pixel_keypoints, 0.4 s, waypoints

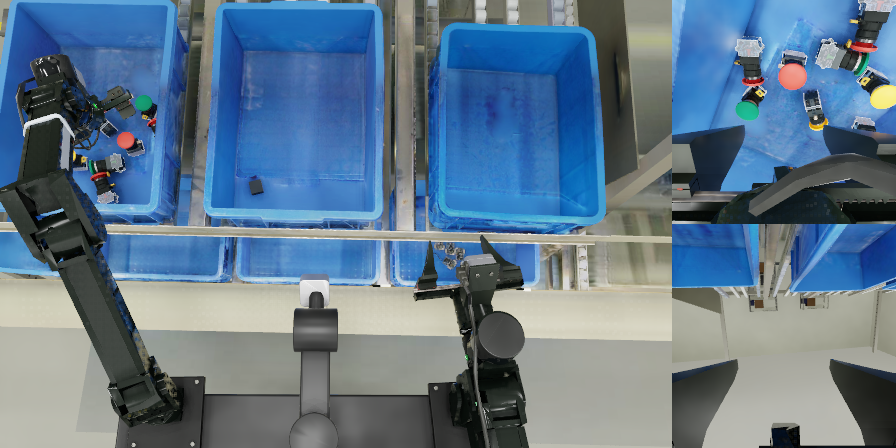R 196 34 855, -13 -88 46, -99 10 -8, 84. L -469 -212 1079, -6 -10 99, -89 46 -1, 74. Camera 851, 0 -33 -94

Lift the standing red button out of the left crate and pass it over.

L262352563266375556302346557
